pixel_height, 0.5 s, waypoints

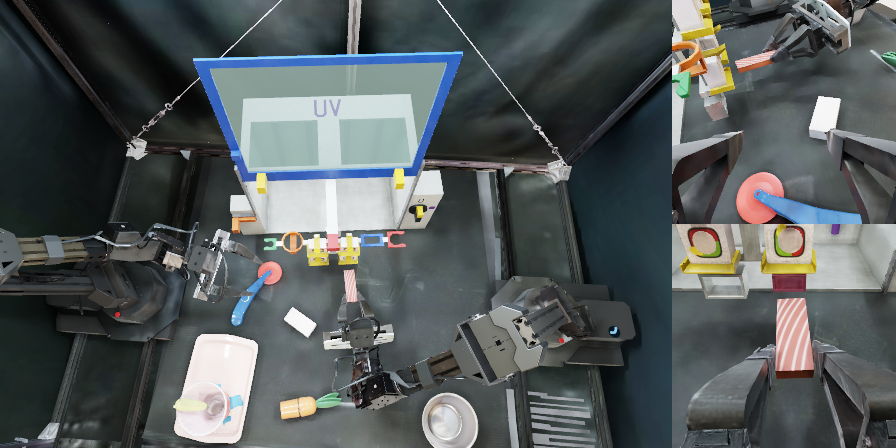R 43 927 209, -11 20 97, 99 -1 11, 24. L -176 875 243, 89 42 -19, -27 14 -95, 61. Camera 1000, 1 92 39, 100 -1 0

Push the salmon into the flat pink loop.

R350295078499500503476 L248249180495468480501
